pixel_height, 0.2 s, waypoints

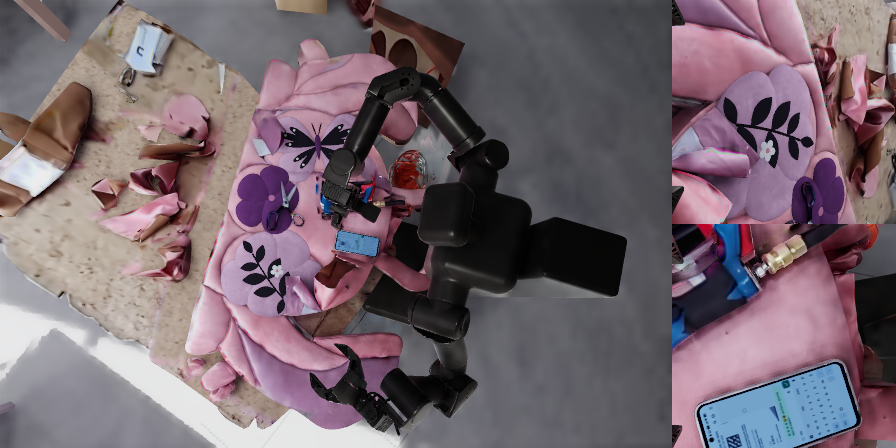R 40 1344 287, 13 99 -2, -47 4 -88, 103. L -47 1221 -177, -61 59 52, 66 1 75, 103. Camera 1536, 0 98 18, 100 0 0

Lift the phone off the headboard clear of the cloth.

R357230172495479492500
